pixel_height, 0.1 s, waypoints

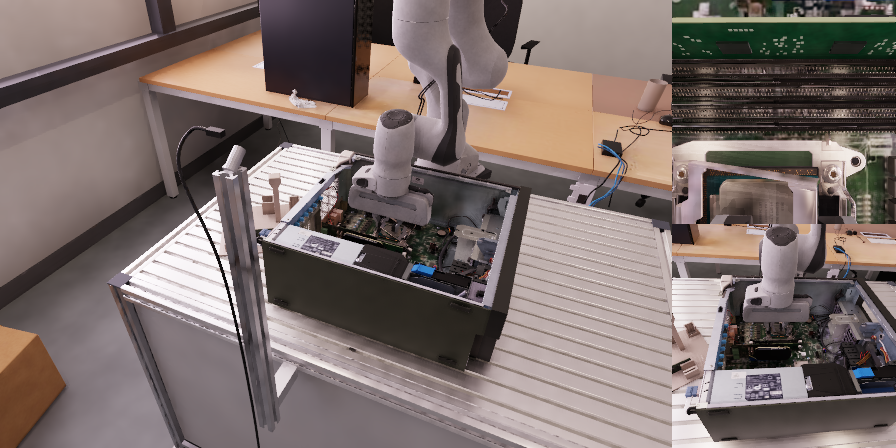R 127 653 896, 0 100 0, -90 0 43, 27. Camera 702, 0 59 81, 100 0 0

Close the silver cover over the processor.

R384218064500499501525
